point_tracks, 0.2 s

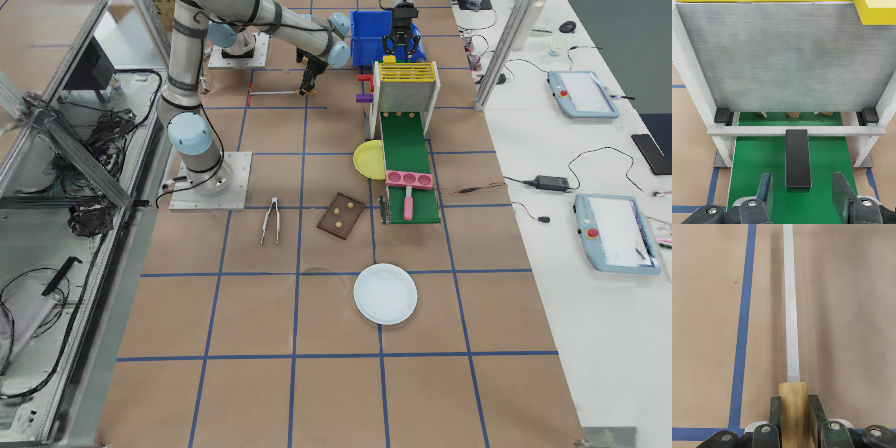R -136 -539 1408, -49 45 74, -4 -86 50, 22. L 234 -588 1284, 0 97 26, -100 0 1, 46. Camera 998, -1 -50 -87
0: (315.7, 66.6, 1.319)
1: (302.2, 93.6, 1.397)
2: (302.3, 86.6, 1.418)
10: (401.3, 27.5, 1.254)
11: (390.8, 63.9, 1.285)
12: (408.7, 63.8, 1.284)

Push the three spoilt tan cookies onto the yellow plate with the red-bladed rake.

0: (319.0, 67.6, 1.305)
1: (305.1, 92.5, 1.390)
2: (305.3, 89.1, 1.400)
10: (401.3, 27.5, 1.254)
11: (390.7, 63.9, 1.285)
12: (408.8, 63.9, 1.284)
